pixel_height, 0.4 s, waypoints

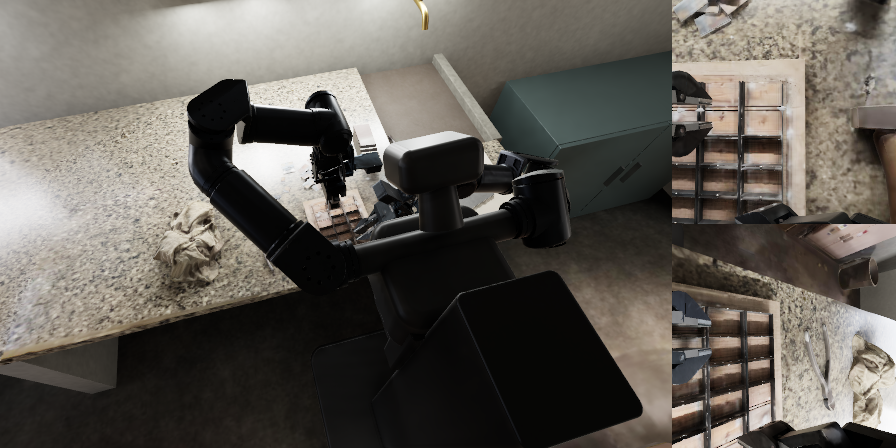R 74 870 505, -74 63 -23, -28 2 96, 19. L -10 847 594, -1 100 4, 29 4 -96, 15. Camera 904, 0 85 53, 100 0 0

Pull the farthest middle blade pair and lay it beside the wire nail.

R365237018498501494499 L338213033496500499501
